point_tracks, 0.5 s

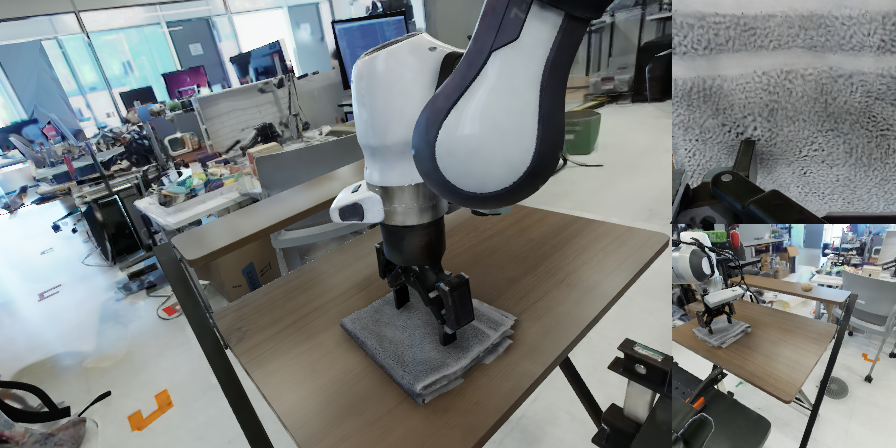R 119 134 499, 20 89 42, 46 29 -84, 88. Camera 361, -21 -89 -40
0: (414.4, 247.2, 0.449)
1: (400.1, 305.1, 0.544)
2: (453.9, 347.2, 0.454)

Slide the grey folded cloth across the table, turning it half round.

0: (362.6, 308.0, 0.376)
1: (357.7, 363.6, 0.471)
2: (411.3, 427.2, 0.379)
